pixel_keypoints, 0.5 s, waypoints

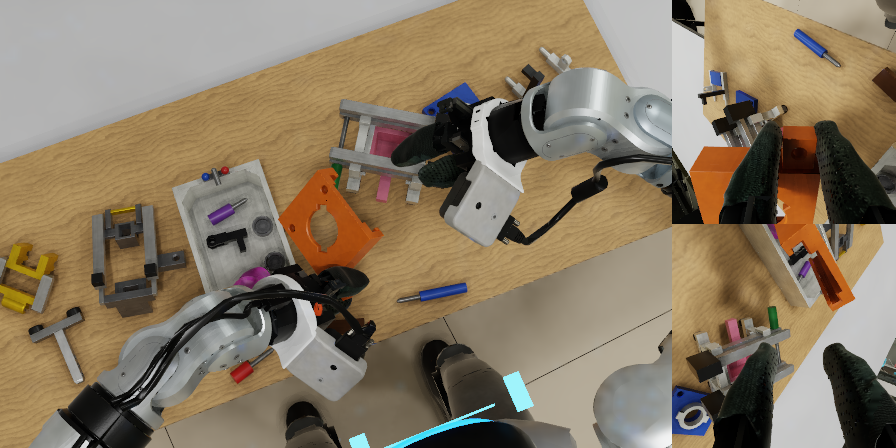R 73 -54 762, -66 19 73, -72 -43 -54, 28. L 11 62 792, 61 -16 78, -55 62 56, 18. Camera 951, 0 -26 -97

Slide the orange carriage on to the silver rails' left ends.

R669370480577437481544431476 L423636500508596489522581499
